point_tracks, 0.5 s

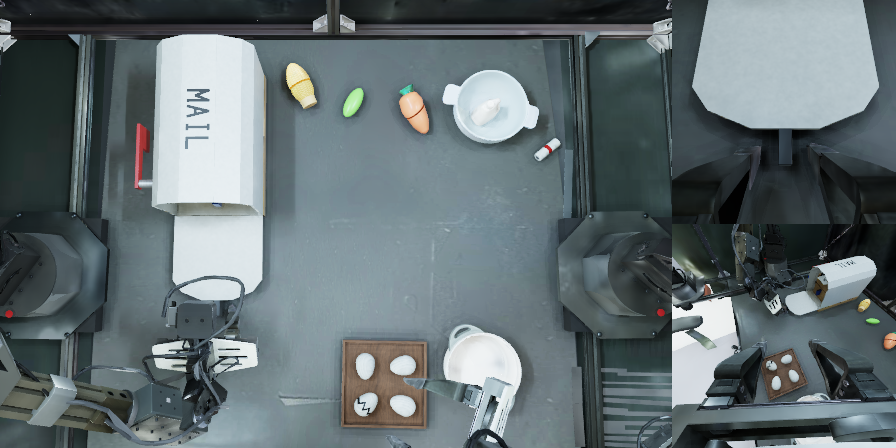R 81 221 587, -82 -23 52, 34 -93 12, 61. L -196 146 825, -2 -53 85, 100 -1 1, 35. Camera 851, 1 -11 -99
0: (506.4, 460.3, 0.525)
1: (393.3, 445.6, 0.582)
2: (415.4, 378.1, 0.592)
10: (202.4, 367.8, 0.723)
11: (234.3, 311.7, 0.825)
12: (200.9, 312.2, 0.824)

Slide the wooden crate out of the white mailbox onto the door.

0: (506.5, 459.9, 0.525)
1: (393.4, 445.3, 0.582)
2: (415.5, 377.9, 0.592)
10: (197.3, 372.0, 0.695)
11: (231.3, 313.4, 0.798)
12: (195.9, 314.0, 0.797)
